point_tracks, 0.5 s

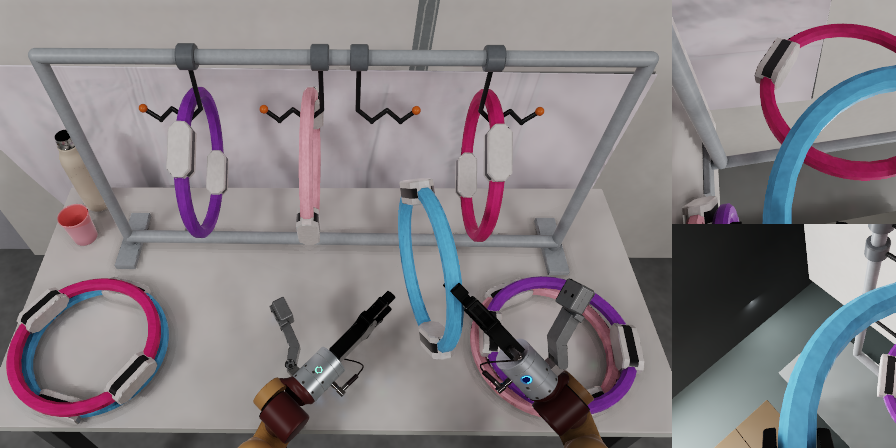R 169 91 782, -68 -69 -23, -14 -19 97, 23. L 93 146 1005, 70 -62 36, 2 -48 -88, 55. Camera 1008, -1 -62 -79
0: (506.2, 342.3, 0.810)
1: (460.1, 292.7, 0.761)
2: (449.6, 283.6, 0.802)
10: (340.9, 349.9, 0.962)
11: (388.9, 296.3, 0.971)
12: (384.6, 310.8, 1.038)

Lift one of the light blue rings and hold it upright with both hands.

0: (506.5, 341.3, 0.809)
1: (457.6, 289.4, 0.771)
2: (452.7, 285.0, 0.790)
10: (353.7, 344.2, 0.971)
11: (401.5, 291.5, 0.978)
12: (396.0, 304.9, 1.046)
